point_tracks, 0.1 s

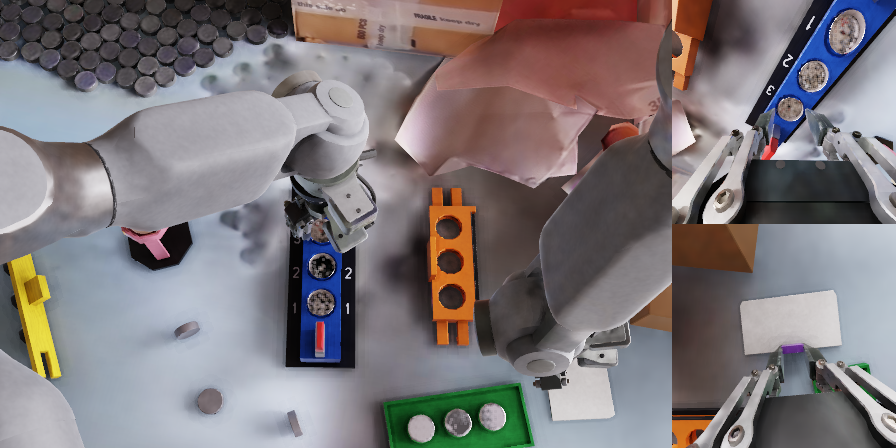R 292 189 979, 31 31 90, 6 94 -34, 30. L -20 5 1006, -1 35 94, -85 49 -19, 45. Camera 1002, 0 -34 -94
0: (545.6, 349.2, 0.871)
1: (547.0, 344.2, 0.987)
2: (552.8, 380.8, 0.970)
10: (320.3, 194.9, 0.893)
11: (301.6, 239.2, 1.000)
12: (341.1, 216.4, 1.012)

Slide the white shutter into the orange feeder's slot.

0: (545.8, 349.1, 0.871)
1: (549.0, 355.1, 0.982)
2: (551.3, 369.8, 0.975)
10: (320.5, 195.4, 0.893)
11: (300.2, 240.2, 0.999)
12: (342.8, 216.0, 1.012)
